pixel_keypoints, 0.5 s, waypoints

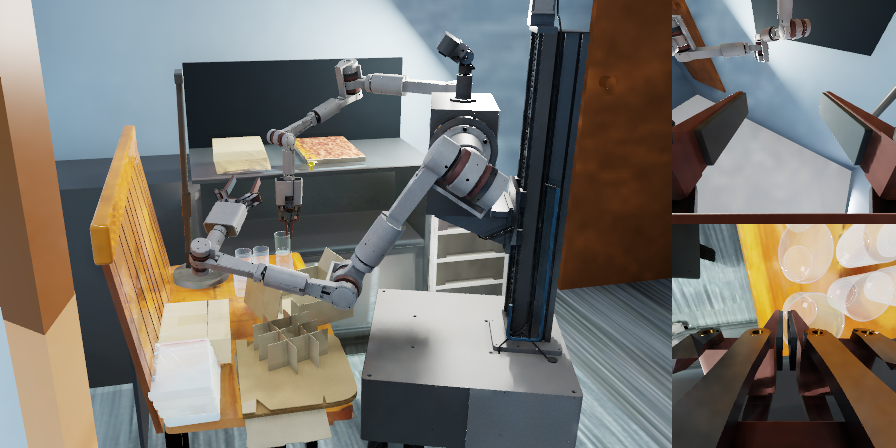R -156 34 2203, -2 94 34, -99 2 -11, 4. L -244 -117 1792, 25 -70 67, -96 -9 26, 63. Camera 897, 0 -94 -34

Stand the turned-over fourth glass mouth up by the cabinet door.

R453477504456528504452528505 L395481500395434501426437499
